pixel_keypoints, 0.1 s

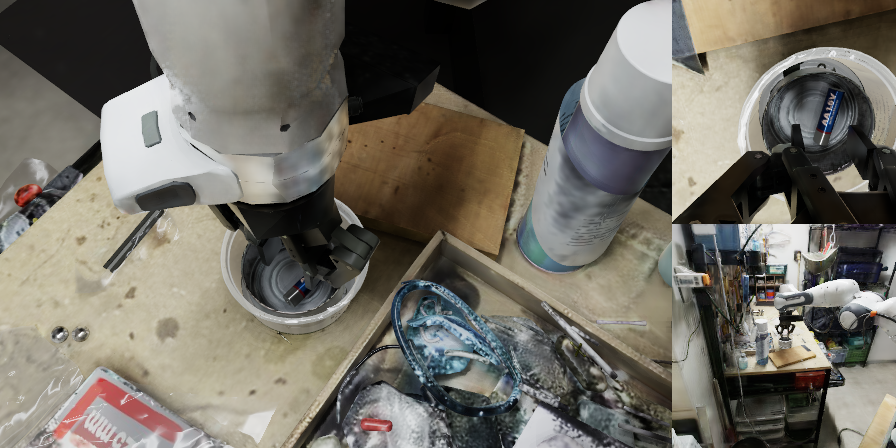R -34 29 534, 2 46 89, 86 45 -25, 38. Camera 552, 0 -45 -89

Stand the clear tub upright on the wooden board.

R382336451394468458451509450
